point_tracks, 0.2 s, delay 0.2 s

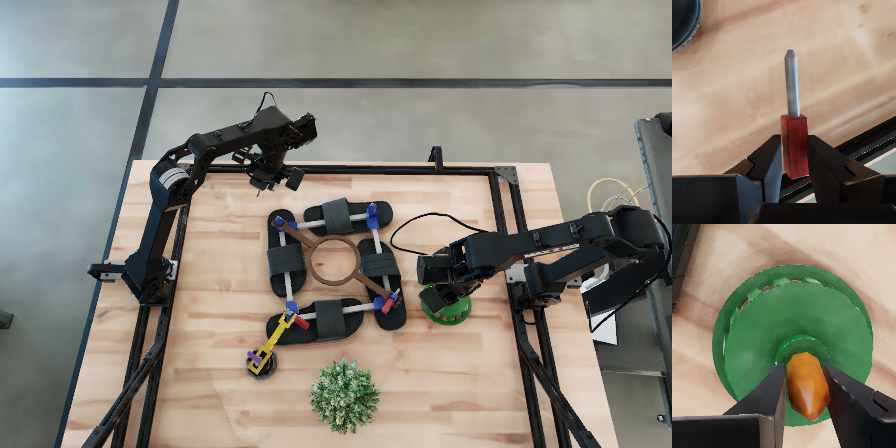R 267 161 994, 1 43 90, 85 -47 22, 19. L -191 -121 1139, -31 35 88, -89 -44 -14, 13. Camera 1054, 0 -43 -90
0: (465.0, 276.9, 0.886)
1: (444.6, 297.6, 0.990)
2: (457.9, 289.2, 0.998)
10: (272.3, 156.6, 1.033)
11: (258.5, 175.8, 1.137)
12: (270.0, 181.5, 1.141)

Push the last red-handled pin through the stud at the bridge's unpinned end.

0: (465.0, 277.0, 0.886)
1: (447.8, 295.6, 0.992)
2: (454.7, 291.2, 0.996)
10: (288.3, 161.9, 0.983)
11: (283.0, 187.9, 1.089)
12: (289.4, 192.0, 1.086)
